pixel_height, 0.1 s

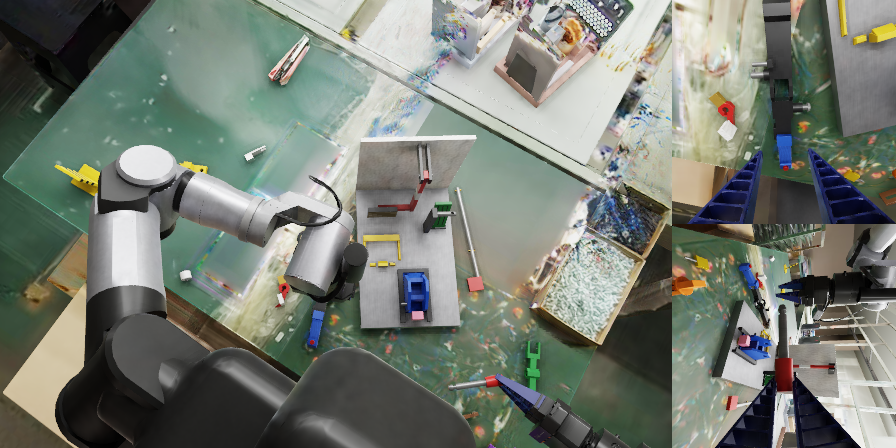R 277 947 -2, -78 24 58, -12 -97 23, 17. L -28 1031 158, -1 100 -4, 98 0 -21, 47. Camera 1130, 0 96 28, 100 0 0

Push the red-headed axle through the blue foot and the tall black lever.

R499381183500500500483 L321298073499500500501
